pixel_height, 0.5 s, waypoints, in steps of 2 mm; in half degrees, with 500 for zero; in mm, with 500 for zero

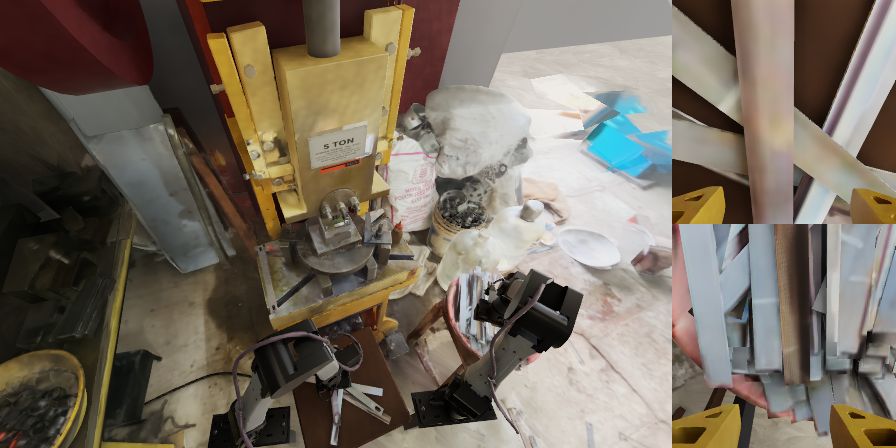R 503 952 346, 4 100 5, 94 -2 -35, 38. L -34 1018 171, 4 100 1, 99 -4 15, 54. Camera 1603, -2 77 64, 100 3 0

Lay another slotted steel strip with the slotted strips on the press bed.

R486320326500500500500 L332383288498501504499
